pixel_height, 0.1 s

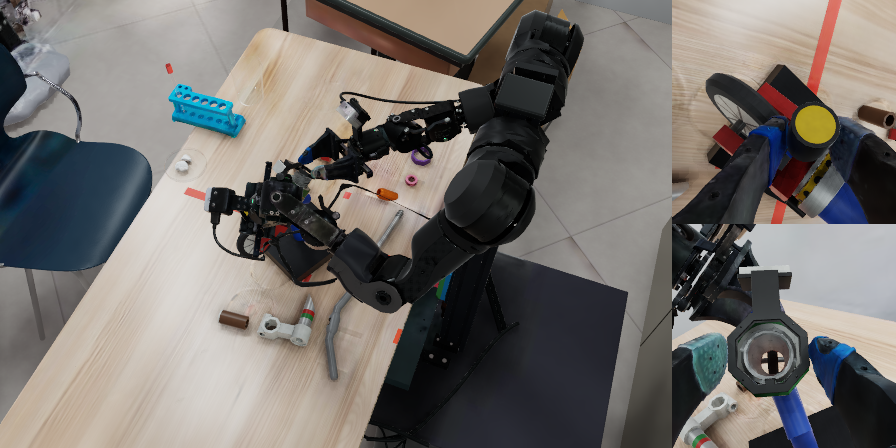R -50 1019 809, -89 -6 -46, -46 28 85, 45. L -150 1068 736, -32 84 44, 13 -42 90, 23. Camera 1240, 0 83 56, 100 0 0

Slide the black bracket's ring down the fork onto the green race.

R308168219500500500455 L253215172500500500477
